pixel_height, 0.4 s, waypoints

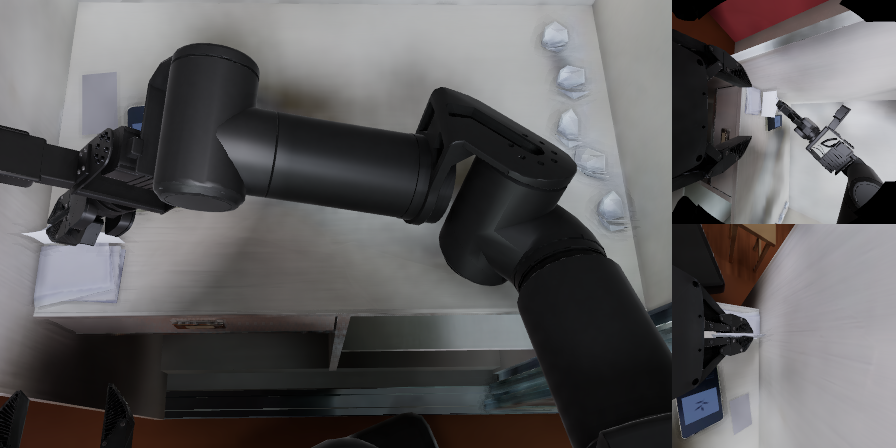R -312 732 255, -64 77 -1, -1 0 100, 8. L -265 706 60, -8 31 95, 100 0 8, 92. Camera 846, 3 94 33, 100 -3 0

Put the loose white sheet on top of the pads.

R060267074500500500492 L070386140500500500501
